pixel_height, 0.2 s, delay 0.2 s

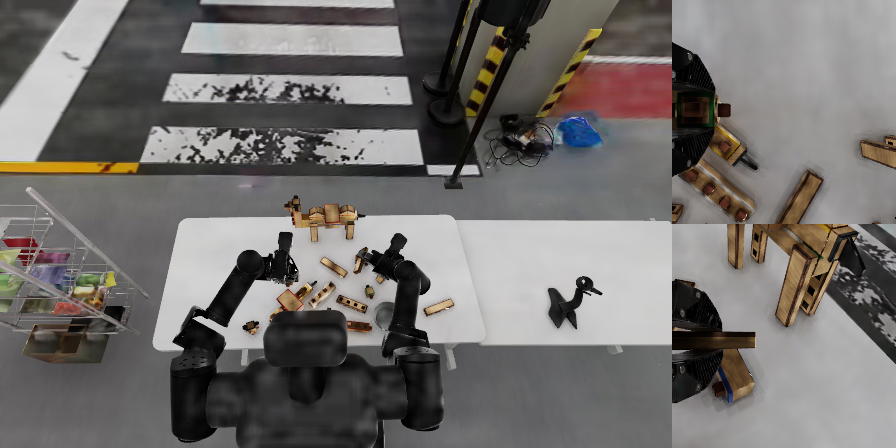R 135 1338 682, -35 77 54, 75 57 -33, 15. L -159 1265 551, 1 97 26, 100 1 -7, 31. Camera 1429, 1 85 53, 100 -2 0

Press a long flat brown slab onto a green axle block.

R336259115469515549485 L295280211501503499485
